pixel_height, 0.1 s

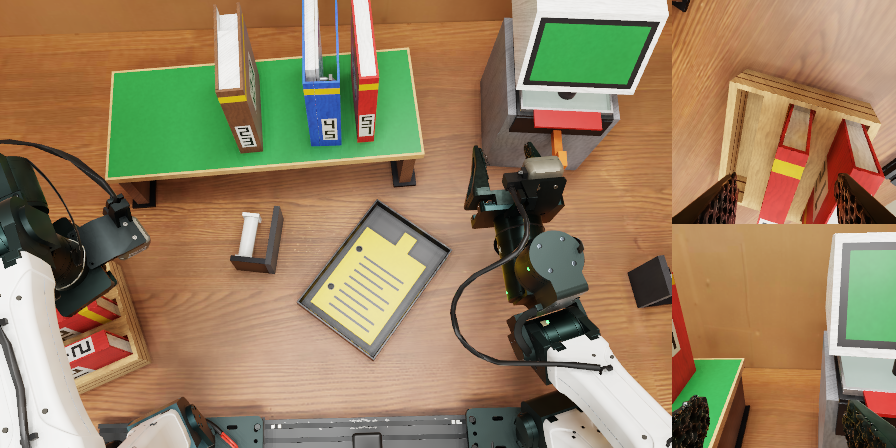R 205 678 335, -8 1 100, 100 -1 8, 66. L -337 716 185, -10 99 11, 61 15 -78, 46. Camera 931, -2 94 33, 100 2 0

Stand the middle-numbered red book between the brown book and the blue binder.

R504155253500500500499 L041299210473523517501
